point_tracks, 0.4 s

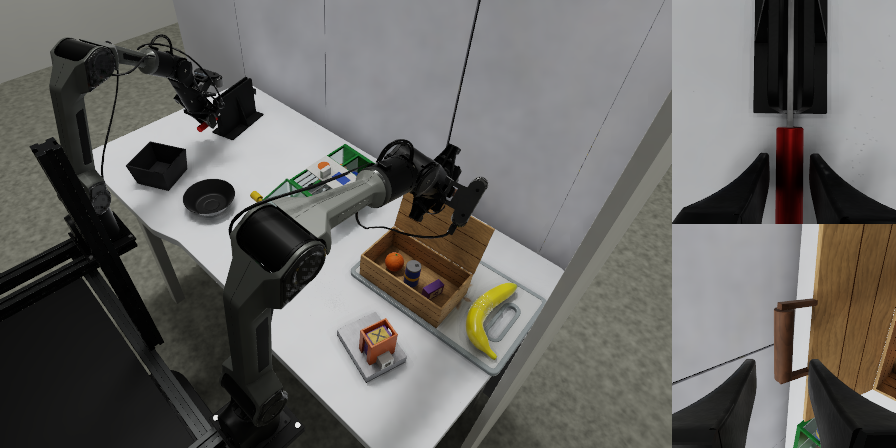R 209 -67 877, 50 6 87, -45 87 20, 35. L -363 -291 1315, 16 43 89, 87 36 -33, 28. Camera 836, 0 -69 -73
0: (425.8, 179.8, 0.773)
1: (454.0, 175.7, 0.871)
2: (439.5, 201.5, 0.882)
10: (189.3, 92.5, 1.208)
11: (214.6, 123.7, 1.307)
12: (201.4, 118.8, 1.323)

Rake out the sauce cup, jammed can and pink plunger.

0: (425.8, 179.8, 0.773)
1: (454.0, 175.6, 0.871)
2: (439.3, 201.7, 0.883)
10: (187.4, 85.0, 1.193)
11: (209.3, 115.8, 1.296)
12: (203.7, 113.7, 1.303)
